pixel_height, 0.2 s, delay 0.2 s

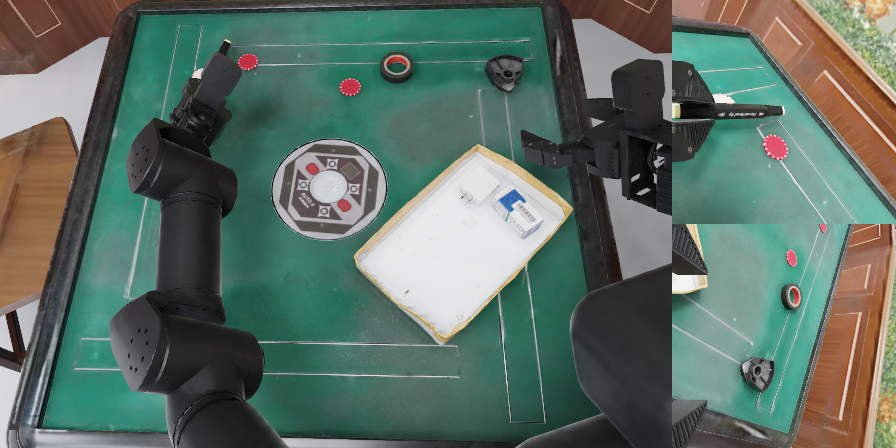R 281 730 516, -37 59 72, 89 0 46, 108. L -280 800 653, -18 56 81, 76 60 -24, 15. Camera 848, -5 90 43, 100 6 0

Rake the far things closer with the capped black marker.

L209100024499501500485
